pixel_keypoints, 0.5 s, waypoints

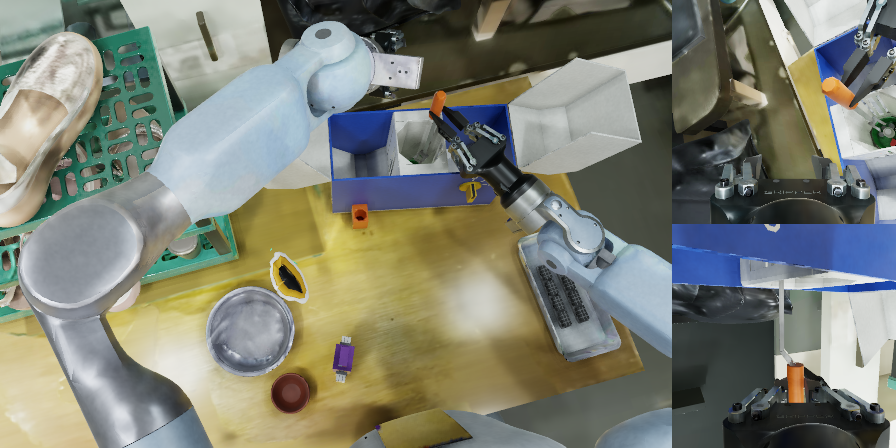R 167 -184 961, -68 -72 14, -73 65 -19, 18. L 105 -259 953, 37 -26 89, -10 94 32, 56. Camera 1178, 0 -27 -96

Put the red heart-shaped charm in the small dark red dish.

R645429569601352566593363570 L514419538554414515546370529
